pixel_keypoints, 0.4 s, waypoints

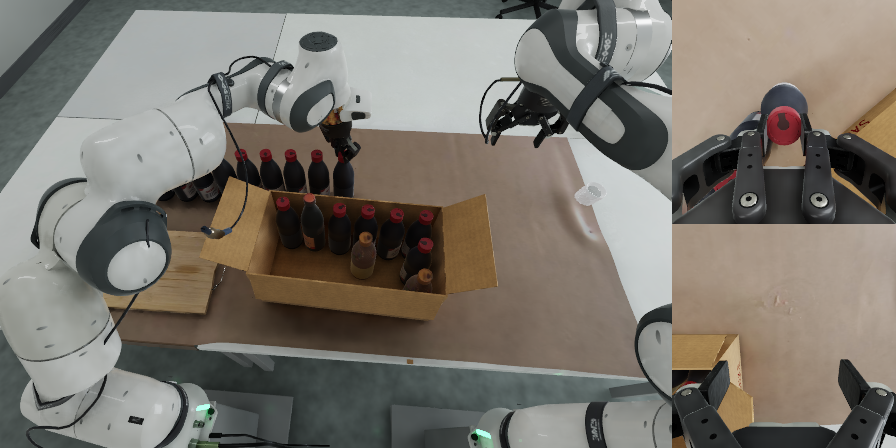R 390 -175 733, 3 52 85, 99 8 -8, 88. L 19 -186 906, 14 42 90, 64 65 -41, 32. Camera 871, -1 -52 -85

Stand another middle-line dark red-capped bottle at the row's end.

R700317497 L501352498518412489497383507
